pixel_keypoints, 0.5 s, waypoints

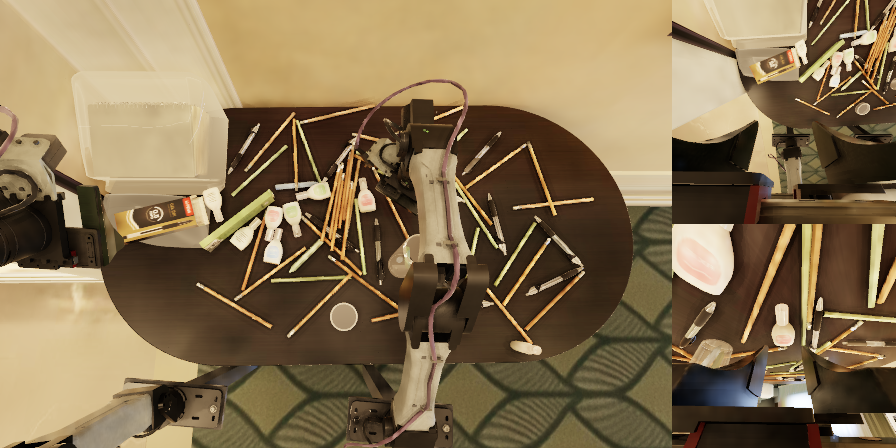R 183 -53 814, 6 22 97, 59 -80 14, 52. L -354 20 529, 5 -24 97, 100 6 -3, 87. Camera 822, 0 -24 -97

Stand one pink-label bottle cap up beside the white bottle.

R594436502574487500594444502 L176565500
